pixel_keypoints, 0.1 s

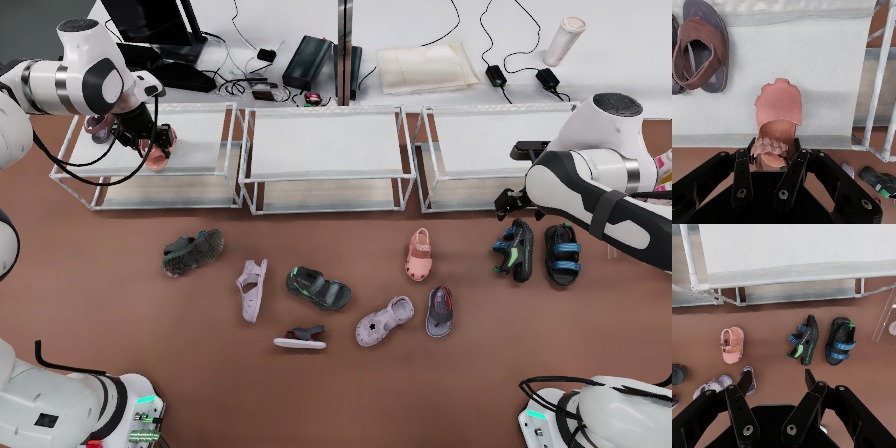R 434 -15 864, 1 46 89, 100 0 0, 85. L -485 -187 972, -2 51 86, 100 1 2, 57. Camera 1012, 0 -46 -89

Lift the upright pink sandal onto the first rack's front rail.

R706450500660491500701491500 L298341499327391499313392500
